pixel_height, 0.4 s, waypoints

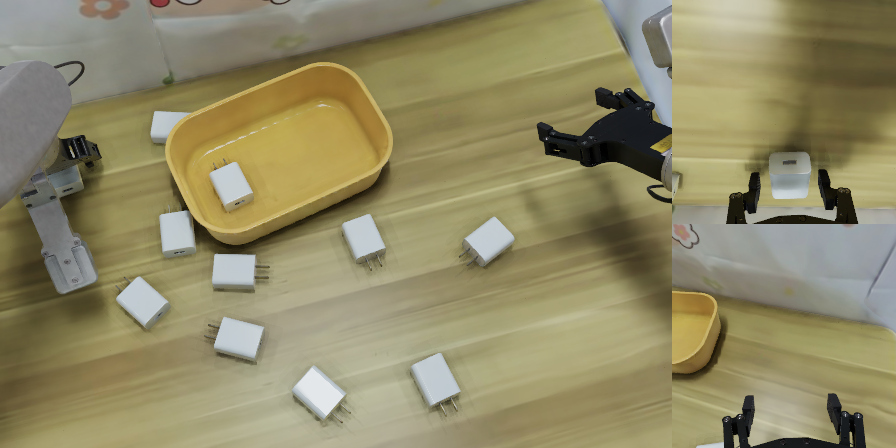R 248 695 426, -45 56 69, 84 1 54, 70. L -323 818 432, -13 94 32, -92 1 -39, 57. Camera 842, 0 92 40, 100 0 0

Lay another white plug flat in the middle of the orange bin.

L060169018499500500444
